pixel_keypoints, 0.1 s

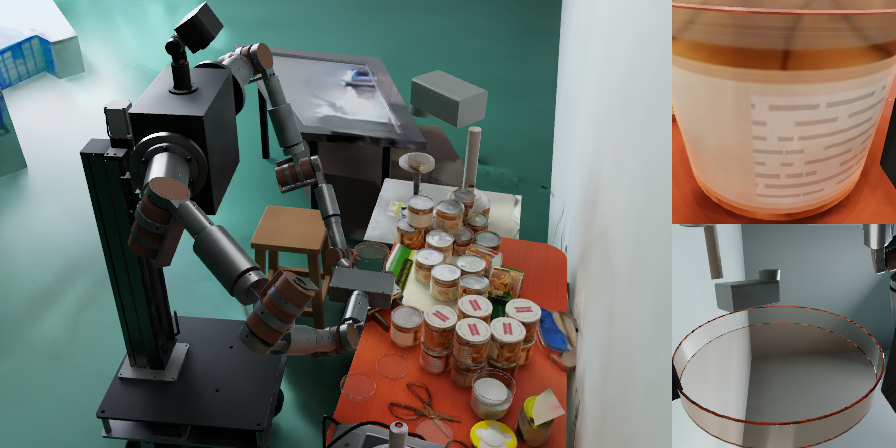R 81 98 1715, 19 -50 85, -98 -12 15, 70. L 166 264 1901, 61 59 -53, -78 34 -52, 70. Camera 1330, 0 -83 -56

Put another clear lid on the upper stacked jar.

R525601500549563500516556500 L533604501550655503570638500
